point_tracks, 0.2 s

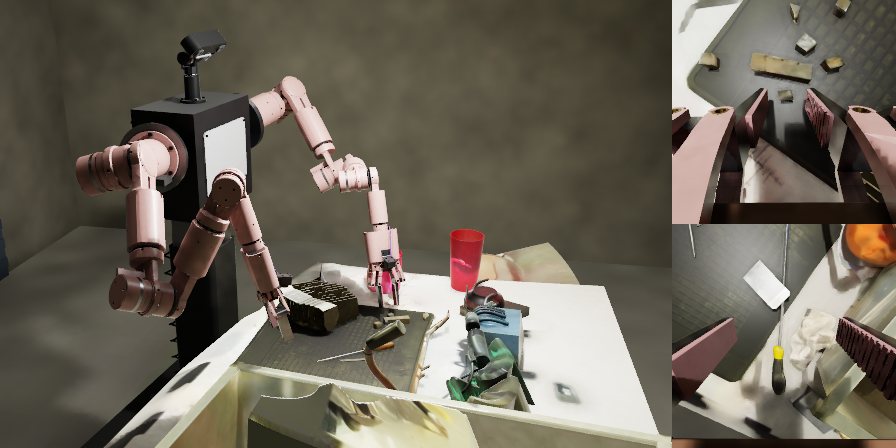R -108 223 1463, 29 92 26, 34 16 -93, 81. L 139 204 1886, 12 99 2, -93 12 -34, 35. Camera 885, 0 -94 -34
0: (264.6, 280.0, 1.432)
1: (276.6, 325.8, 1.511)
2: (289.9, 340.6, 1.416)
10: (383.2, 256.4, 1.883)
11: (379.3, 303.3, 1.876)
12: (398.2, 299.9, 1.895)

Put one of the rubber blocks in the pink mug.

10: (383.7, 263.2, 1.885)
11: (379.7, 310.0, 1.879)
12: (398.9, 306.4, 1.898)
